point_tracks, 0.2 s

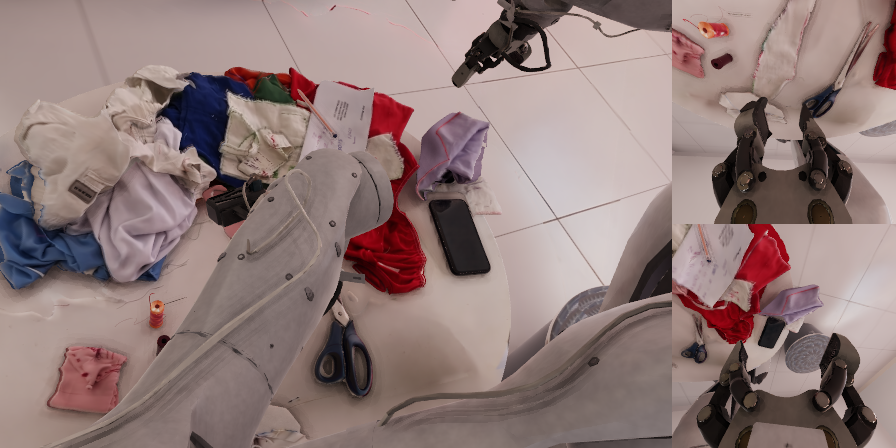R 224 -240 894, -24 31 92, 78 -50 37, 105. L -81 96 737, -31 47 83, 80 -34 49, 40. Camera 822, 28 -51 -81
0: (521.9, 19.5, 0.784)
1: (452.1, 85.7, 0.871)
2: (507.8, 52.9, 0.917)
10: (296.1, 260.0, 0.637)
11: (292.0, 290.0, 0.751)
12: (251.9, 308.8, 0.722)

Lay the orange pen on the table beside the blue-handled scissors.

0: (509.0, 12.6, 0.785)
1: (447.8, 84.8, 0.873)
2: (501.5, 50.9, 0.916)
10: (273.2, 271.7, 0.609)
11: (270.3, 295.8, 0.725)
12: (227.0, 318.3, 0.694)
